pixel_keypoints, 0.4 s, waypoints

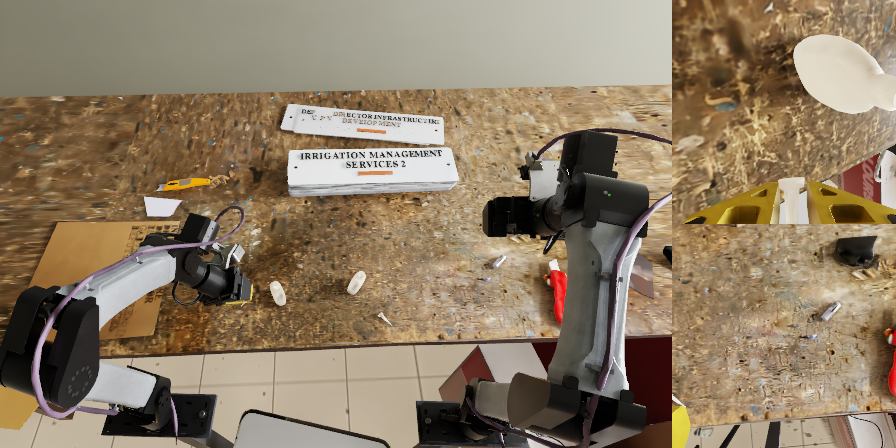R 326 -3 719, 2 9 100, 100 1 -3, 94. L -201 161 901, 51 46 73, 86 -30 -41, 12. Camera 914, 1 -57 -82

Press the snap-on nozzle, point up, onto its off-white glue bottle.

L380530506428574477422585459
